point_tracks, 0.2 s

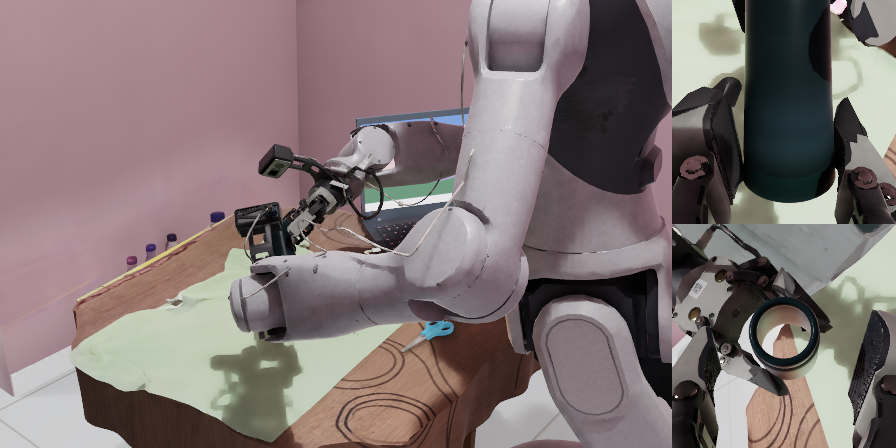R -87 28 1405, -56 59 -58, -45 37 81, 76. L -78 77 1394, 1 -10 100, 98 -21 -3, 45. Camera 817, 0 -91 -42
0: (324.4, 198.7, 1.475)
1: (294.0, 230.5, 1.366)
2: (270.3, 251.6, 1.444)
10: (281.4, 284.5, 1.274)
11: (306.9, 267.8, 1.393)
12: (267.0, 276.3, 1.395)

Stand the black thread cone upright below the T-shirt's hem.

0: (322.5, 200.3, 1.470)
1: (291.8, 232.6, 1.362)
2: (268.3, 253.4, 1.439)
10: (281.5, 284.5, 1.274)
11: (301.9, 269.0, 1.393)
12: (272.3, 275.3, 1.395)
